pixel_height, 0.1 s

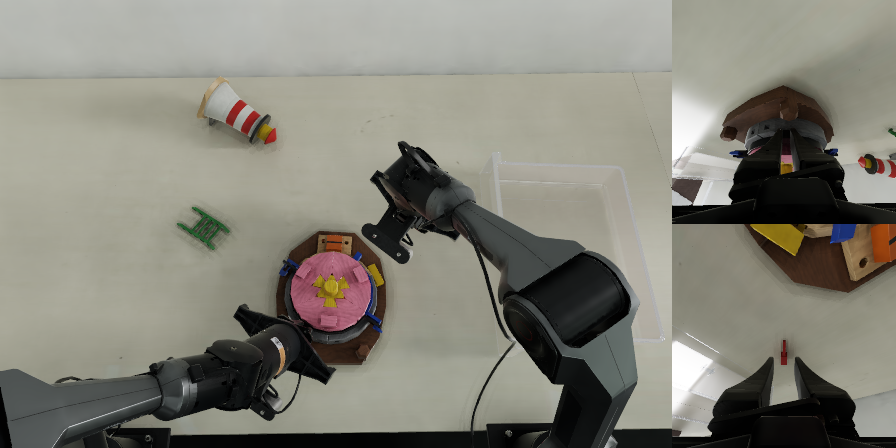R 137 765 368, 19 96 22, -76 0 65, 25. L -54 775 172, 29 86 41, -82 0 58, 9. Camera 834, 0 91 42, 100 0 0

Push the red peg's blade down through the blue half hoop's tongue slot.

R421212064504500498501 L301333059500500500499
